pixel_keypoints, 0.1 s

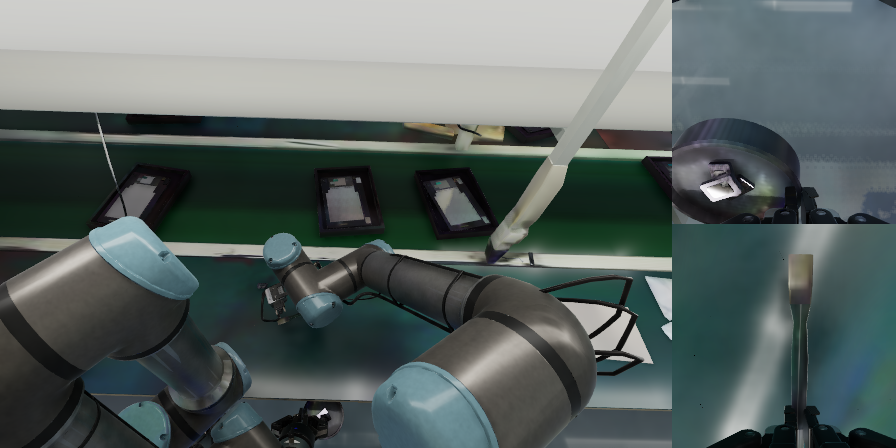R -47 221 950, 20 55 81, -35 -73 58, 9. L -81 468 870, 2 7 100, -100 -1 2, 6. Camera 935, 2 -62 -78

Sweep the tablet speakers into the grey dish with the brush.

R452546569465580564464572558 L461823500463784500472784500
